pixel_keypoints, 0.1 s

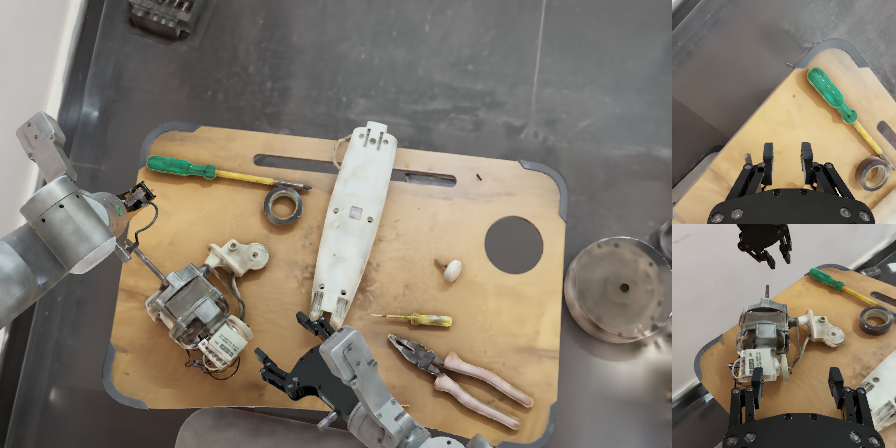R -59 141 1104, -68 -51 53, 72 -60 35, 60. L -259 -20 1169, 2 -9 100, 78 -62 -7, 25. Camera 1222, 0 -25 -97

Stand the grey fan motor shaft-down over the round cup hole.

R512780513416726504460662506 L279447499318422499287454499
